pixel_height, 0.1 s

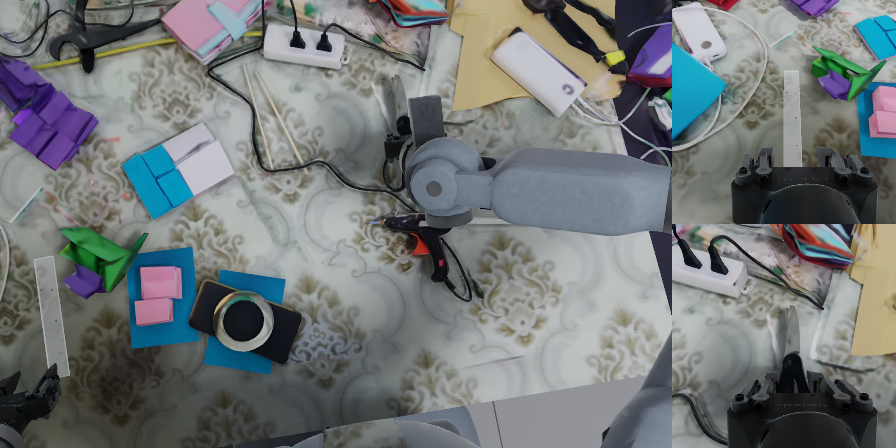R 111 1108 379, -6 87 50, 99 -2 14, 34. L -426 1055 5, -10 87 49, 98 0 21, 51. Camera 1149, 0 98 20, 100 0 0

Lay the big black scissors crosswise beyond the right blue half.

R379137069500480501478 L036371094500500500501
